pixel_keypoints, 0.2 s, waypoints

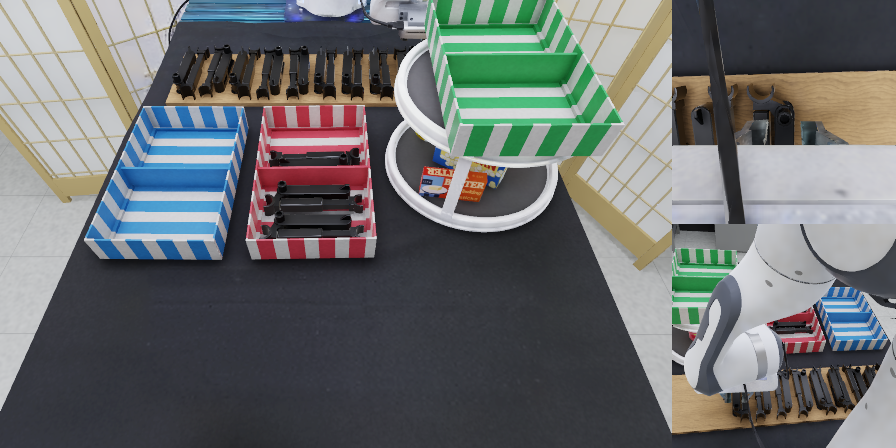R 171 -411 892, 1 44 90, 100 3 -3, 31. Camera 566, 0 -59 -81

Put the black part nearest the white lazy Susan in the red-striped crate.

R588143505564219505591219504
